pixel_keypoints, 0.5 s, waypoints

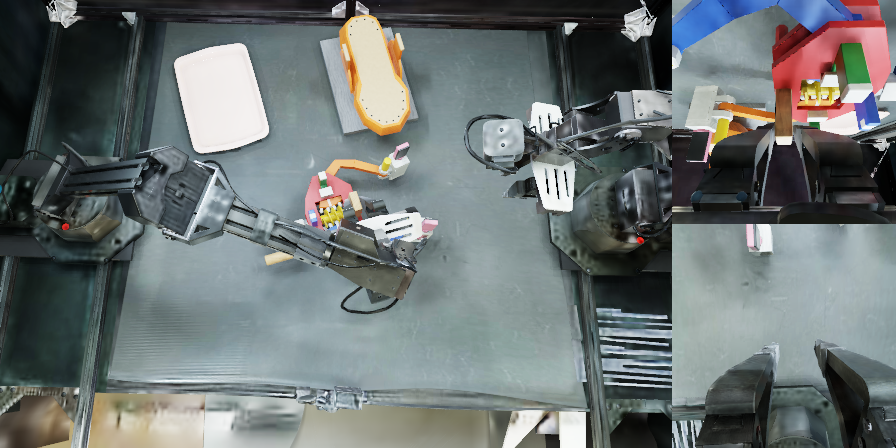R 259 -61 789, -32 26 91, 2 -96 28, 27. L 33 -35 875, -23 -44 87, -95 27 -12, 14. Camera 937, 1 -28 -96

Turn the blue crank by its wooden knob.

R728394500672463499669415501 L540509478514462482525457480
